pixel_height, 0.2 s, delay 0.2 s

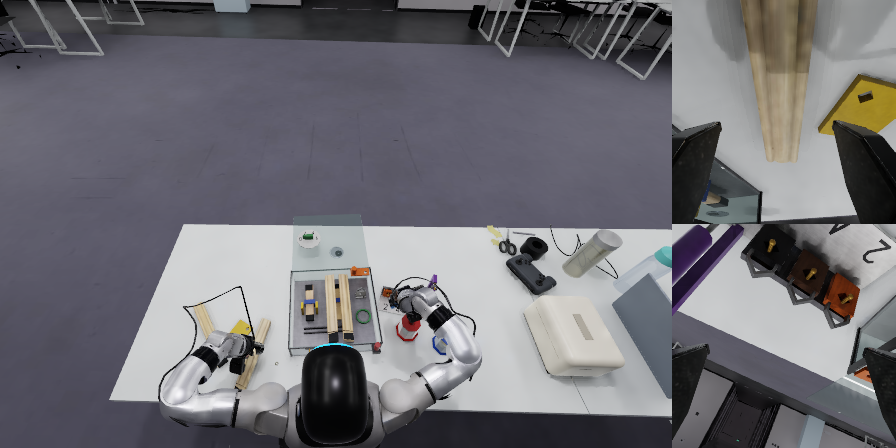R 239 871 450, 20 81 55, -92 35 -18, 79. L -245 967 314, 7 95 30, -97 0 23, 59. Camera 1027, 1 76 65, 100 -2 0

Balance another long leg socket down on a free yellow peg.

R406294156500500500501 L254346035501498499501
